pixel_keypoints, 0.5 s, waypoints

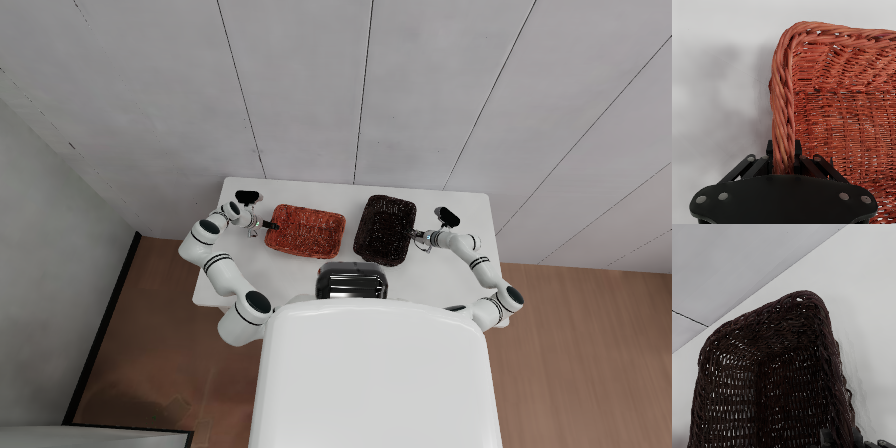R 285 42 1401, -36 -6 93, 79 51 34, 15. L -253 14 1429, 28 15 95, 95 9 -29, 13. Camera 1333, 2 -48 -87

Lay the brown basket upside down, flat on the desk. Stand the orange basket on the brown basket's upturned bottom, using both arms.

R571490433565495449570497439 L392535462408534470403536465
